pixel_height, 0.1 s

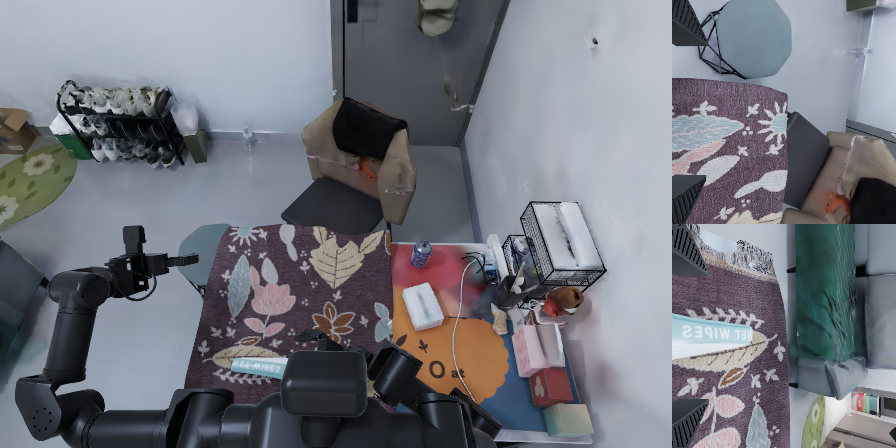R -148 1178 309, -86 50 10, 11 -1 99, 106. L -474 1059 588, 24 77 60, 97 -22 -10, 108. Camera 1321, -1 83 55, 100 1 0

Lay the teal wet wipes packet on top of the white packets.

R290363110499500499499 L185256261500500500500
